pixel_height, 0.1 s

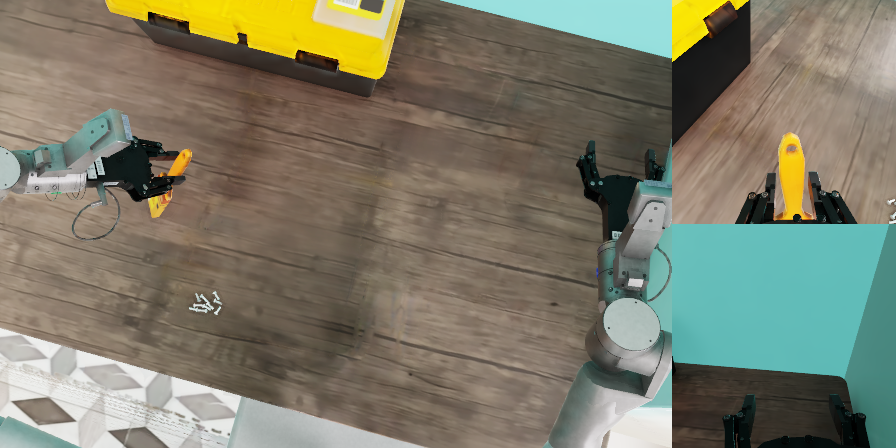R 378 1070 321, 14 27 95, 99 0 -14, 70. L -236 1164 329, 78 60 19, 26 -3 -96, 30. Camera 1325, 0 98 21, 100 0 0

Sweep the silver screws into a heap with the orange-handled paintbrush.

L175165147497497515470
